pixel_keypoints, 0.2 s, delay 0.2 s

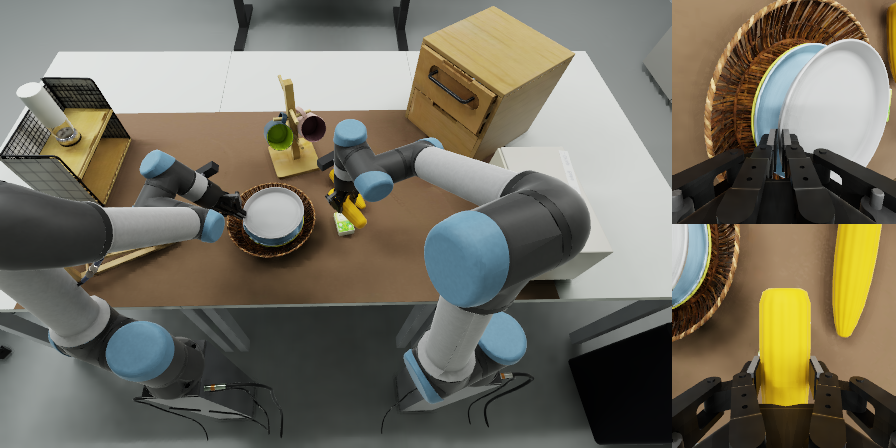R 30 -59 1089, -1 53 85, 80 -50 32, 39. L -290 -32 1105, 53 40 75, 84 -36 -40, 4. Camera 1022, 1 -52 -85

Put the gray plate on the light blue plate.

R511433500507473506513468494 L376465519411487515402494519
